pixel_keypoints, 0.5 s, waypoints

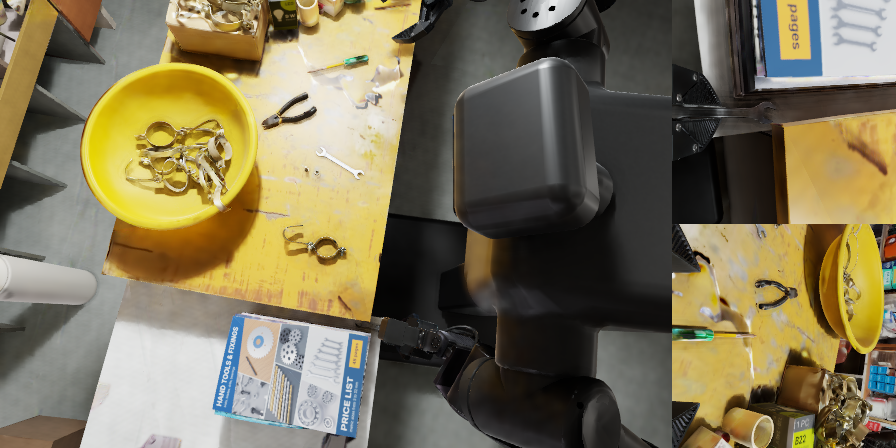R 105 -461 1035, -80 32 51, -26 -95 20, 103. L 121 260 1096, -44 8 90, 26 -94 21, 9. Camera 1047, 0 -21 -98

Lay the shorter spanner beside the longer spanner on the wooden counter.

R592157499553235500538171499 L605674454574655458572668459
